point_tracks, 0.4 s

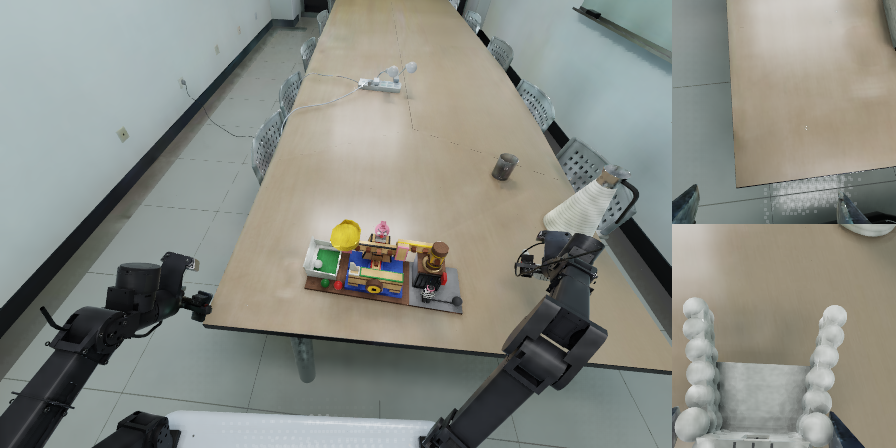R 595 125 835, 39 8 92, 91 10 -40, 72. L -325 161 680, 15 1 99, 97 21 -15, 67. Camera 820, 2 -67 -74
0: (558.4, 270.9, 0.725)
1: (526.7, 265.7, 0.853)
2: (565.6, 270.8, 0.816)
10: (156.2, 307.9, 0.562)
11: (212.5, 298.4, 0.674)
12: (178.7, 288.9, 0.687)

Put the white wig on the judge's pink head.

0: (545.4, 256.3, 0.721)
1: (522.9, 256.0, 0.841)
2: (543.8, 254.4, 0.823)
10: (156.1, 307.9, 0.561)
11: (212.6, 298.4, 0.673)
12: (178.4, 288.9, 0.687)
